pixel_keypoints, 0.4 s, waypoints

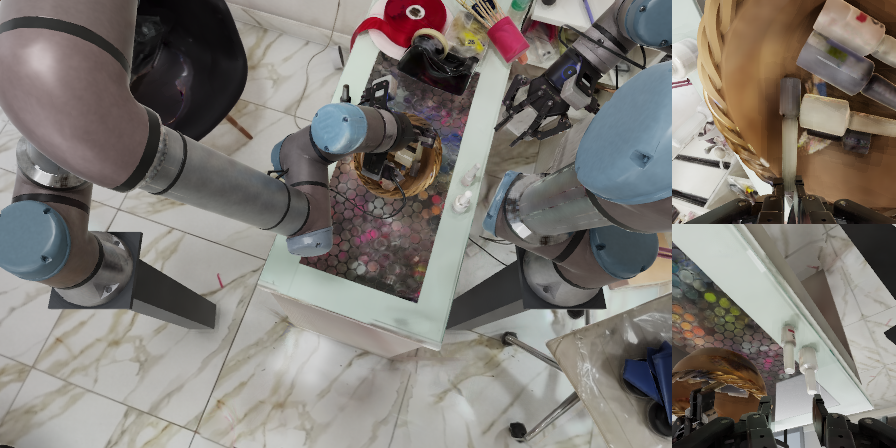R 331 -172 848, -57 62 54, 59 77 -25, 37. L 180 -191 918, 60 -15 79, -77 -40 50, 10. Camera 897, 1 -33 -95

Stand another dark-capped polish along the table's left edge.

R723293500662352499680381501 L552363482572360488591370480
